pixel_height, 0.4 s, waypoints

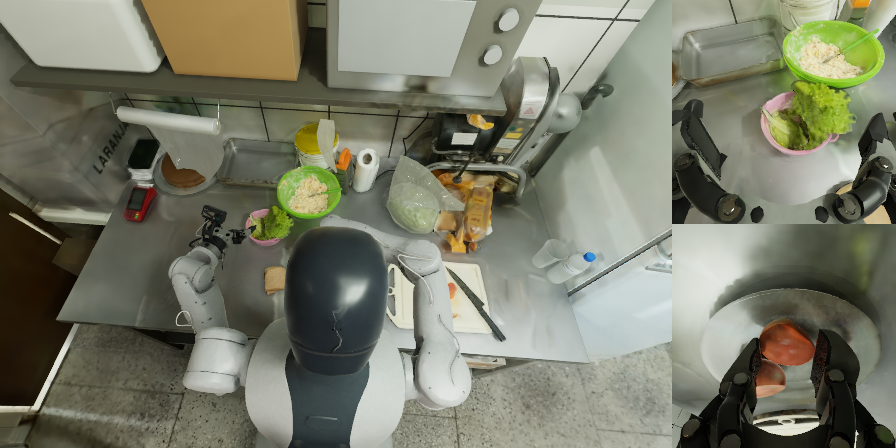R -6 1135 503, -1 100 -1, 40 1 91, 47. L -319 912 563, 33 26 91, 94 2 -35, 121. Camera 1167, 1 86 51, 100 -1 0

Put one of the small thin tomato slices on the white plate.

R330264027500500500513
